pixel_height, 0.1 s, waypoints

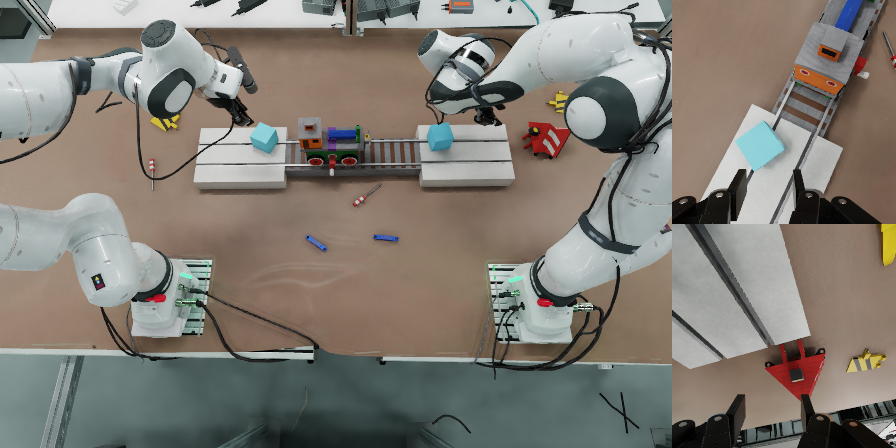R 465 993 725, 73 68 -12, 28 -13 95, 50. L -262 896 663, 24 96 17, 44 4 -90, 41. Camera 1157, -2 93 36, 100 2 0

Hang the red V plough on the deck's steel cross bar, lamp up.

R521118136483479485499 L246119264497502496499
